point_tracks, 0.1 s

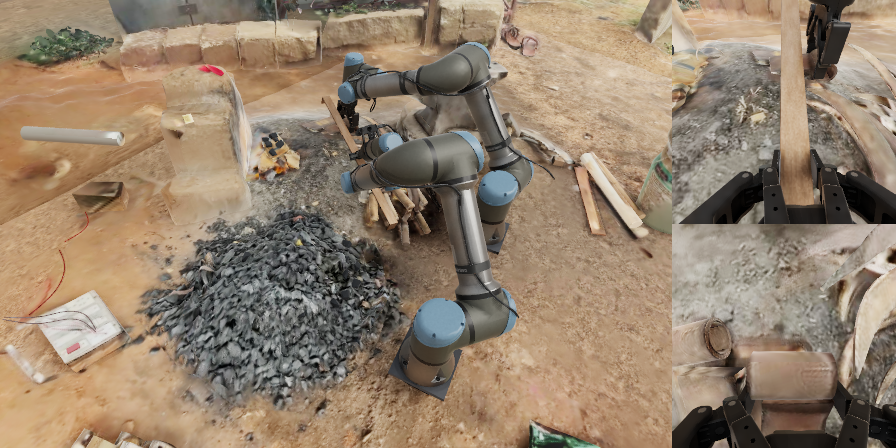R 47 -428 1872, -6 73 69, 48 62 -62, 82. L 88 -278 1705, -32 -4 95, 91 -29 30, 36. Camera 1289, 0 -70 -71
0: (348.7, 102.7, 1.789)
1: (341.0, 122.3, 1.903)
2: (352.4, 133.2, 1.840)
10: (369.4, 151.8, 1.591)
11: (363.8, 153.7, 1.713)
12: (351.4, 157.1, 1.697)

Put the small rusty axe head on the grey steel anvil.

0: (348.5, 100.5, 1.784)
1: (342.8, 122.1, 1.886)
2: (349.7, 128.9, 1.848)
10: (369.8, 151.4, 1.589)
11: (360.2, 154.2, 1.706)
12: (355.8, 155.5, 1.700)
